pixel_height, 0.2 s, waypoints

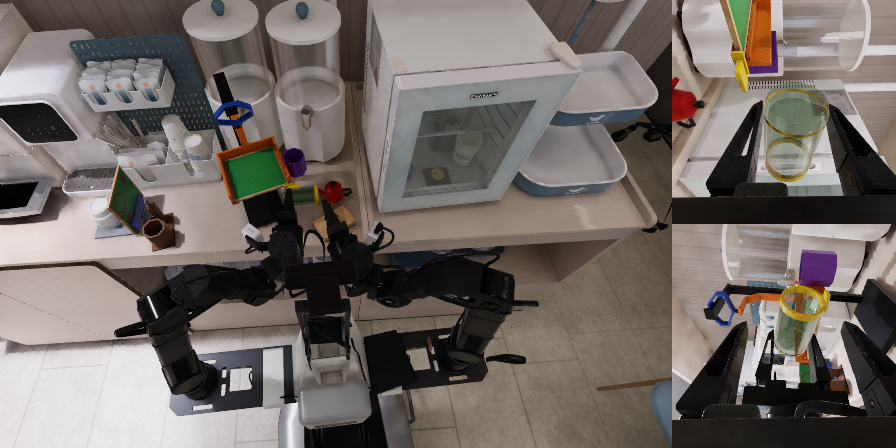R -31 674 435, -35 -2 94, 7 100 4, 72. L -120 680 478, -7 -2 100, 4 -100 -2, 46. Camera 917, -1 86 52, 100 2 0

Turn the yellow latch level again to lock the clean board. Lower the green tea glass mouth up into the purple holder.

R327213243500500500502 L293199235500500501454
